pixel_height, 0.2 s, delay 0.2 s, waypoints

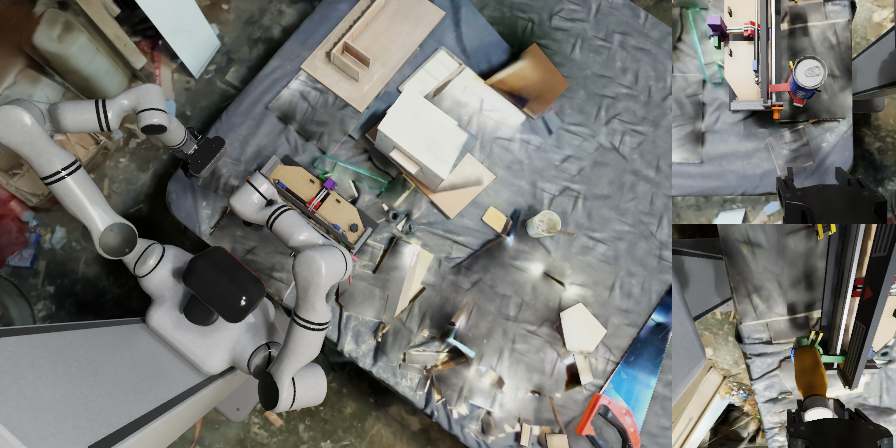R -27 1114 104, 40 86 -32, 63 0 78, 47. L -343 1114 351, 1 100 0, -62 0 -78, 63. Camera 1321, 0 98 17, 100 0 0

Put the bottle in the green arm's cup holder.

R317252253500499502501 L203165207500500501501
